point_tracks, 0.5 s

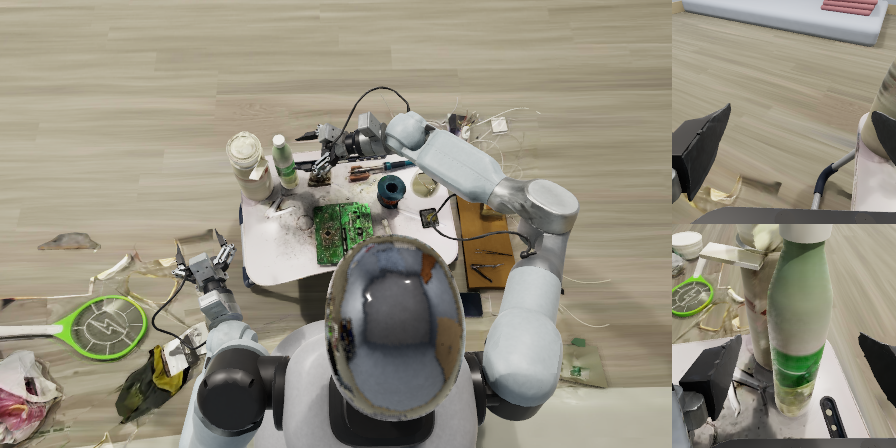R -102 -180 1210, -90 9 42, 6 -94 33, 79. L -336 32 1132, -42 -73 54, 90 -41 13, 92. Camera 1513, -1 -33 -94
0: (338.5, 146.4, 1.160)
1: (294.6, 171.3, 1.194)
2: (297.9, 136.9, 1.226)
10: (210.0, 276.7, 1.067)
11: (218.3, 227.4, 1.139)
12: (174.4, 246.9, 1.125)

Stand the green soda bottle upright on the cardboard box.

0: (325.1, 149.5, 1.179)
1: (282.3, 174.0, 1.213)
2: (286.0, 139.8, 1.246)
10: (209.9, 276.8, 1.068)
11: (218.2, 227.5, 1.140)
12: (174.4, 246.9, 1.125)
